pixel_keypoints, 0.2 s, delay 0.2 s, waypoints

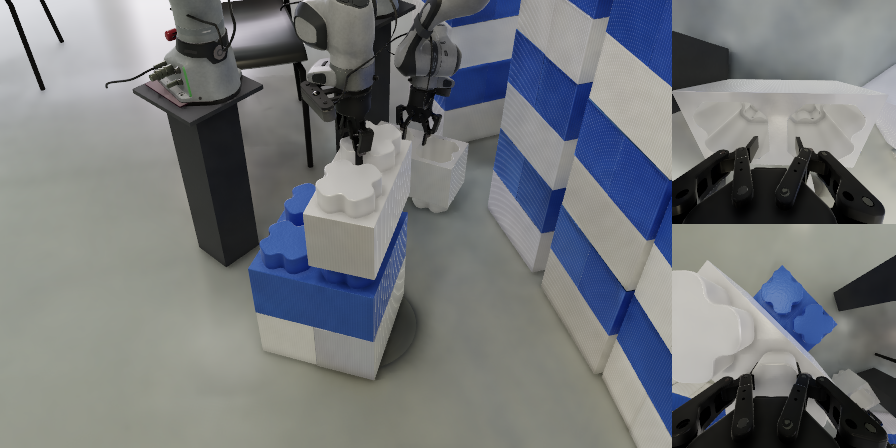R 38 -154 1399, 2 75 66, -43 -59 69, 55. L 242 -261 1987, -10 87 48, 88 30 -36, 63. Camera 1353, -4 -74 -67

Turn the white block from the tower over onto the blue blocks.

R516333508520409518513397498 L584328507592389505564378507
